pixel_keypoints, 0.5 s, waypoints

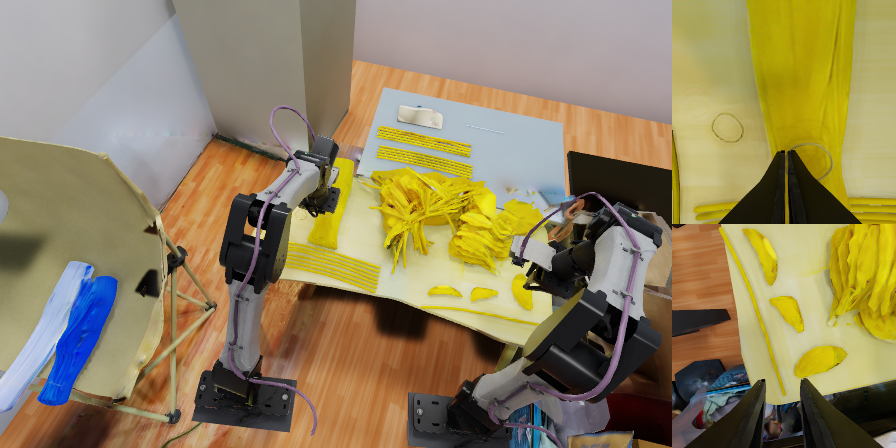R 417 122 811, -24 41 88, 46 -75 47, 24. L -41 -42 1013, 6 31 95, 96 24 -14, 1. Camera 919, 2 -51 -86

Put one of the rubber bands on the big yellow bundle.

R737558500691599498695570502 L483451511489478511484477510
